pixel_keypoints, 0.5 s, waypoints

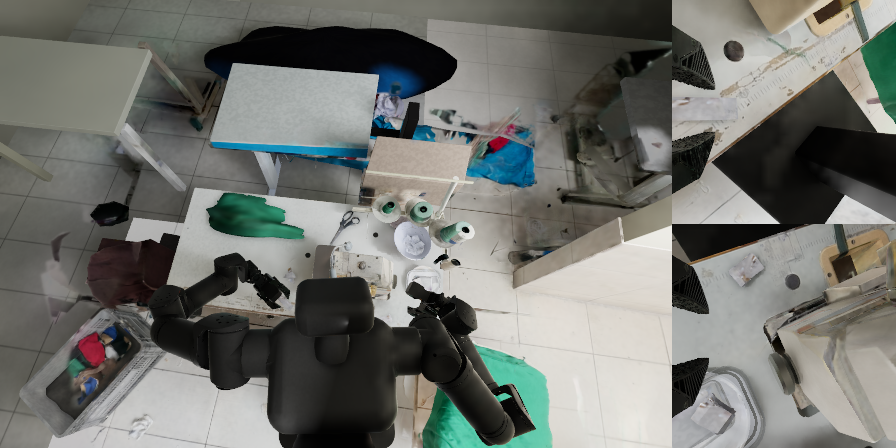R 303 310 1306, -25 16 95, 51 -81 27, 42. L -221 326 1381, 37 61 69, -68 69 -25, 41. Camera 1451, -1 -34 -94

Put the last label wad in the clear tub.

R568629535556646528556618533 L433595500444622501452609499
